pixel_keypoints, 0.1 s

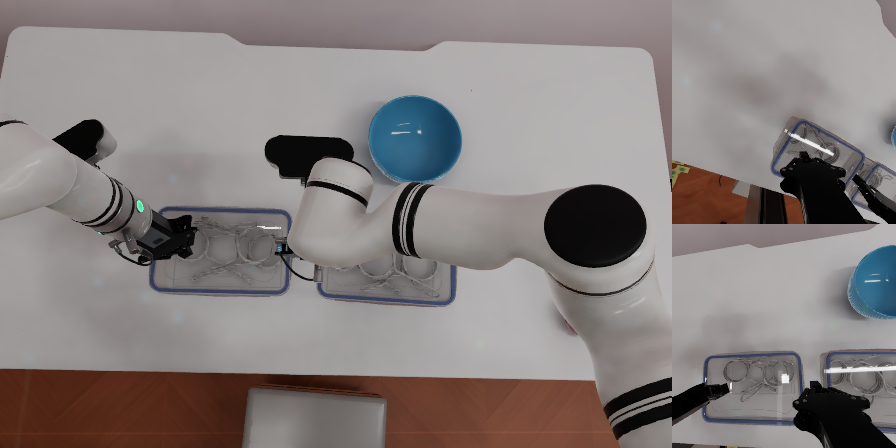R -45 43 789, -13 19 97, 99 5 12, 0. L -218 37 777, 19 30 93, 86 -51 -1, 0. Camera 846, 3 -25 -97

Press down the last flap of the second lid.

R477510433457533442480534444 L295495458352525464331544465
